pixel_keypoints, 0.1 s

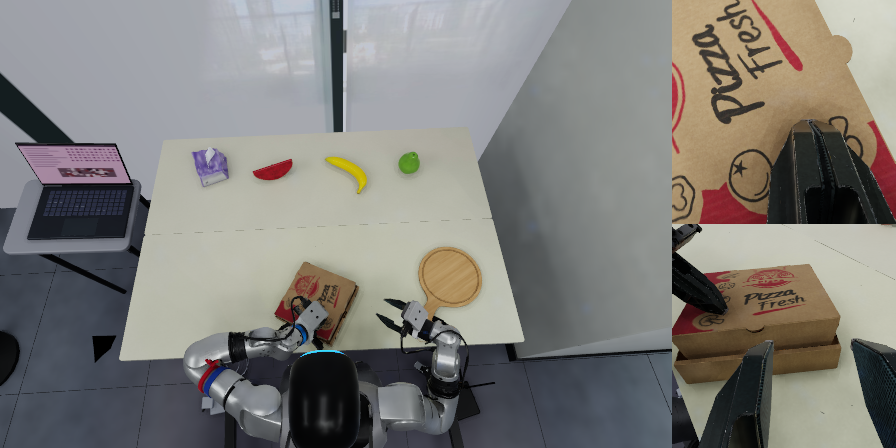R 123 216 912, -83 -34 45, 52 -76 38, 39. L -32 255 970, 54 -15 83, 69 64 -34, 0. Camera 1062, -2 -43 -90

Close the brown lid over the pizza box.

R592659500541643498554609502 L463666509492645509487637509
